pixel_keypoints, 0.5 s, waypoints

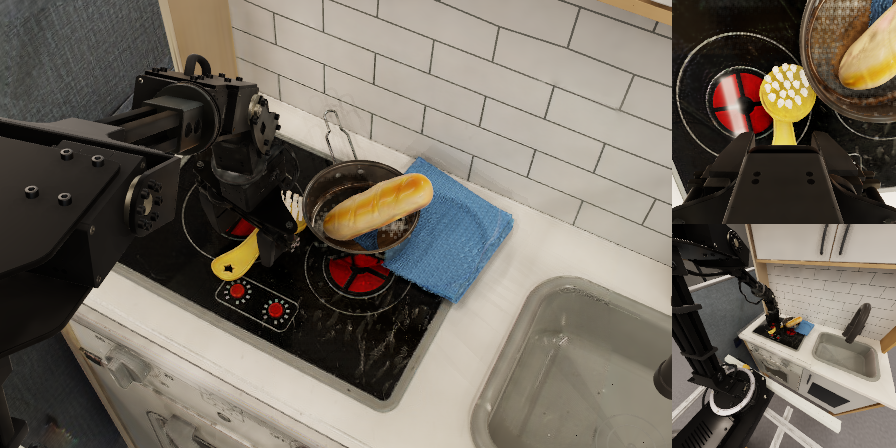R -70 8 688, 0 53 85, 79 52 -33, 45. Camera 598, 0 -56 -83

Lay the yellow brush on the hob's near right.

R402405524389506518443562520
